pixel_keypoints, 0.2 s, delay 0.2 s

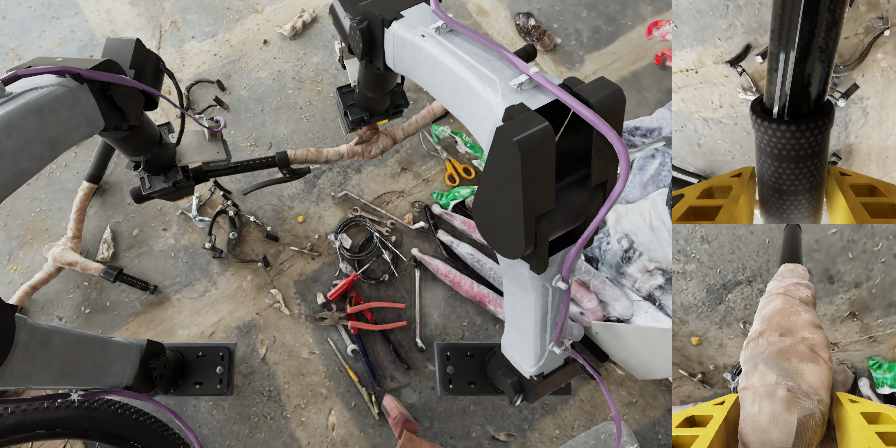R 55 -185 617, -3 16 99, 95 -31 8, 43. L -262 -76 577, -3 26 97, 35 91 -23, 31. Camera 799, 0 -26 -97

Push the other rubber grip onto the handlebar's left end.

R539293500524351502534347497 L312384508349443512347427500
